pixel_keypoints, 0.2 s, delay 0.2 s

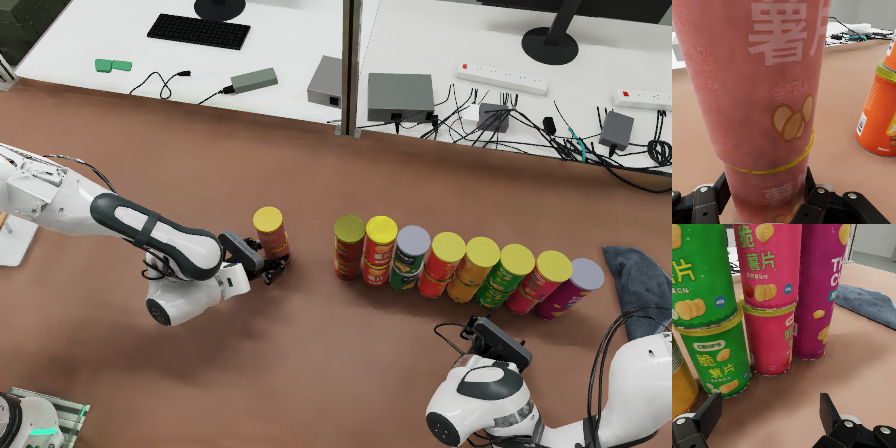R 389 244 1040, 60 -33 73, 74 58 -34, 88. L -152 67 1165, 60 -33 73, 74 58 -34, 64. Camera 1083, 0 -50 -86

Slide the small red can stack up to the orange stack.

R649699500647633501689682499 L440569502481556501470538492
